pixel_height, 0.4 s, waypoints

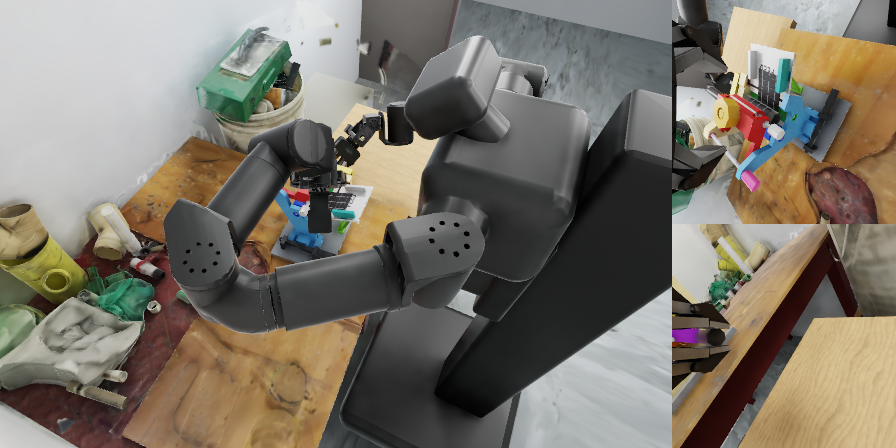R -35 974 880, -66 60 -46, 74 61 -28, 20. L -43 735 636, -4 86 52, -100 -2 -5, 82. Camera 1028, 0 82 58, 100 0 0

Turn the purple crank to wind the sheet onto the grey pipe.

R319164089500501501480 L319183293500500500499
